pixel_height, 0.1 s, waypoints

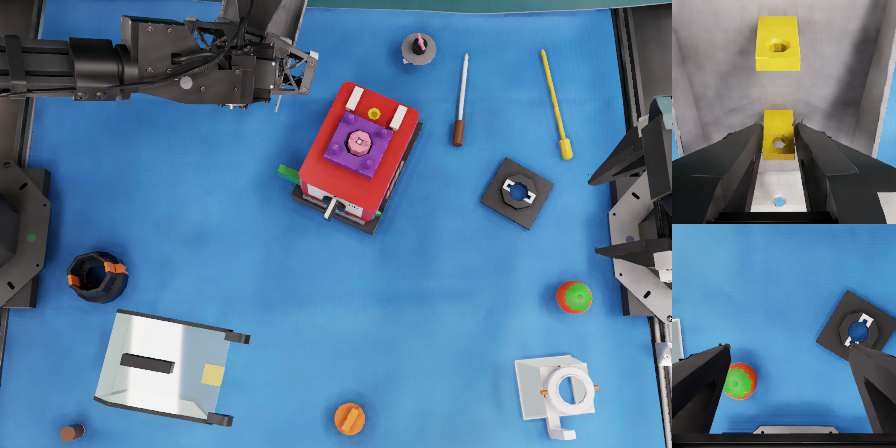R 272 564 139, -50 87 0, 0 0 100, 64. L -93 665 377, -4 78 62, 96 20 -19, 16. Camera 790, 1 97 22, 100 -1 0

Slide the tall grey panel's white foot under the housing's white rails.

R603214227500500500501 L279028155516505491484
